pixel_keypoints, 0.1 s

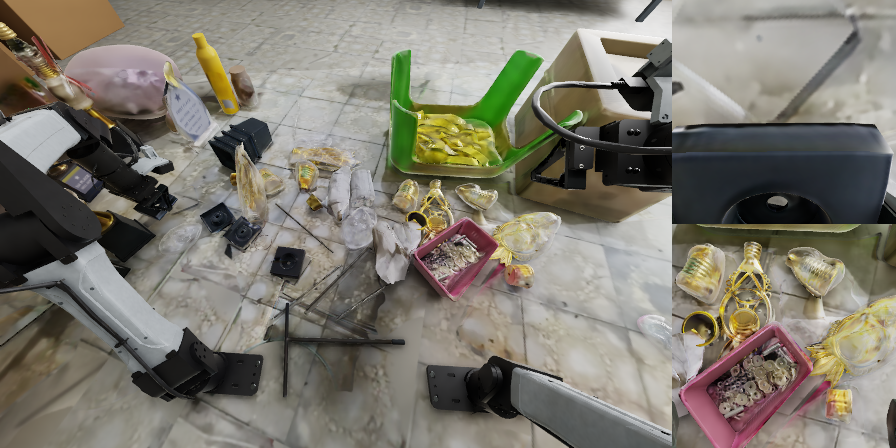R 336 -69 303, 4 1 100, 100 5 -4, 98. L -489 -58 590, -1 46 89, 93 32 -16, 74. Camera 541, -2 -50 -87

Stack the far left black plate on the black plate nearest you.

R876375499694424500786429499 L288427453341477470313463461
